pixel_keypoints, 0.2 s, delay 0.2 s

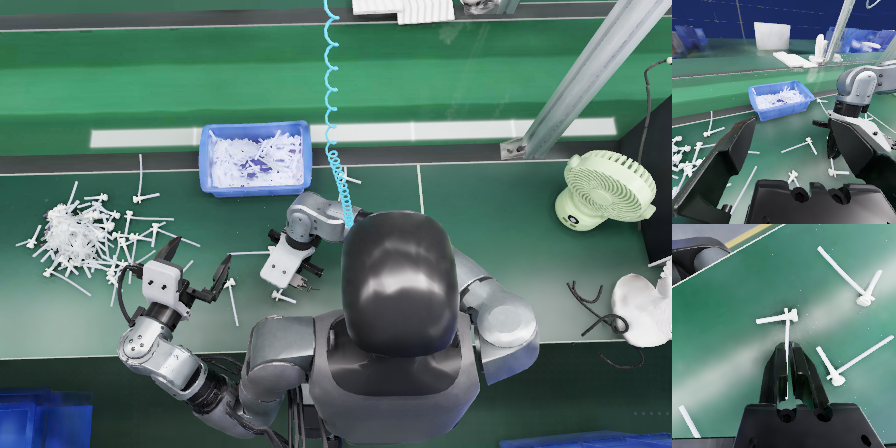R -88 99 969, -25 68 69, -87 -47 15, 3. L -209 43 823, 36 -78 51, 93 33 -16, 82. Camera 965, 0 -31 -95

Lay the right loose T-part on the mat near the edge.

R466510478457579482449572481 L327641500
